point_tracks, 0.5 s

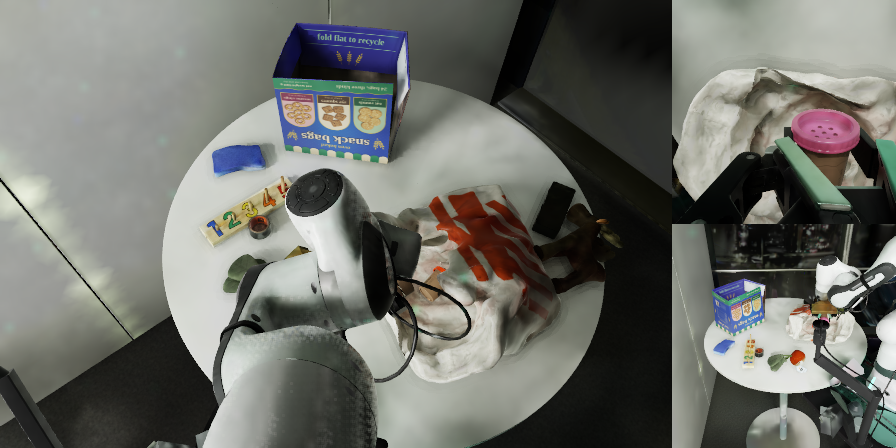R 86 112 903, 31 42 85, -44 -72 53, 50. Camera 981, 0 -54 -84
0: (368.9, 266.0, 0.802)
1: (399.0, 309.5, 0.885)
2: (377.9, 275.8, 0.922)

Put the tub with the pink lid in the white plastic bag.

0: (370.8, 270.0, 0.799)
1: (396.5, 302.9, 0.892)
2: (387.6, 288.2, 0.908)
